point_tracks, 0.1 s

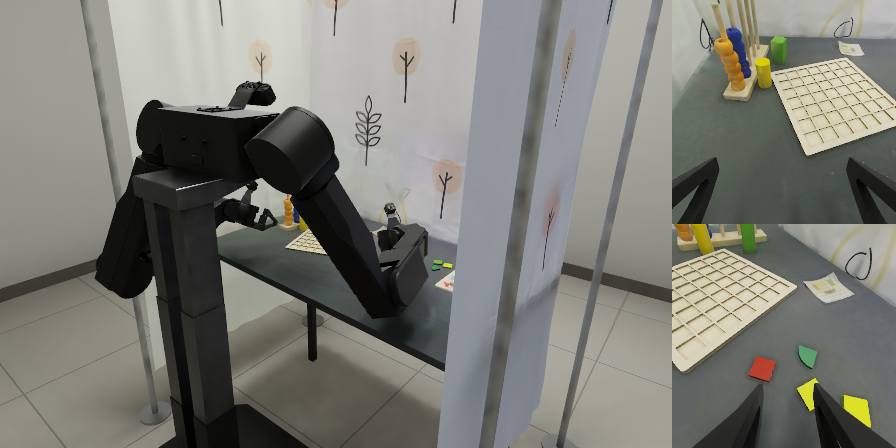R 155 58 1395, -24 16 96, 95 -16 26, 38. L -231 -15 1438, 58 19 79, 76 22 -61, 99. Camera 589, 0 -94 -34
0: (400.6, 237.6, 1.280)
1: (377.4, 244.5, 1.388)
2: (394.7, 241.2, 1.403)
10: (235.0, 211.0, 1.343)
11: (276.2, 223.2, 1.402)
12: (251.2, 215.3, 1.474)

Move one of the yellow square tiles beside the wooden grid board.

0: (404.5, 235.6, 1.308)
1: (377.7, 244.8, 1.405)
2: (393.3, 240.8, 1.428)
10: (234.5, 210.3, 1.343)
11: (275.8, 222.3, 1.402)
12: (250.8, 214.3, 1.474)
